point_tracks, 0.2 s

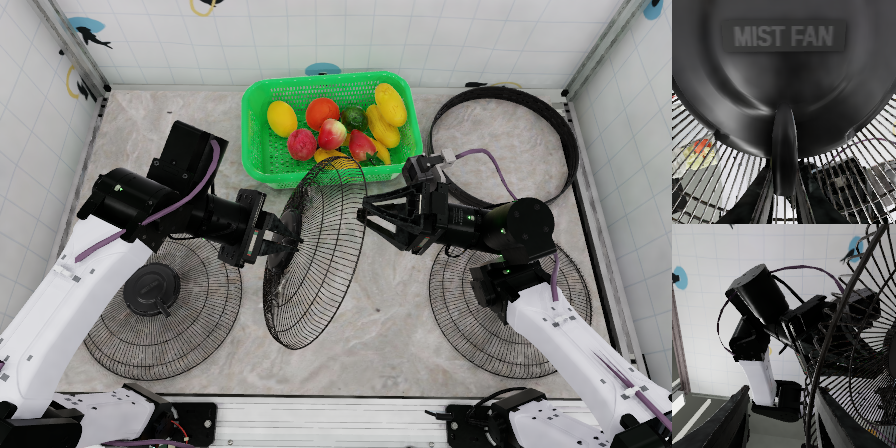R 44 -19 577, -98 -18 -8, -14 40 90, 35. L -63 27 632, 77 28 57, 29 -95 7, 12. Camera 857, 0 -42 -91
0: (457.0, 225.8, 0.586)
1: (373.9, 200.1, 0.552)
2: (365.0, 218.1, 0.602)
10: (214.2, 218.6, 0.564)
11: (295.2, 232.3, 0.633)
12: (288.6, 253.3, 0.631)

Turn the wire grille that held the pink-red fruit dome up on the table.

0: (462.3, 228.3, 0.590)
1: (379.6, 204.1, 0.556)
2: (370.5, 222.6, 0.606)
10: (203.4, 216.3, 0.557)
11: (285.8, 234.3, 0.625)
12: (281.4, 247.7, 0.624)
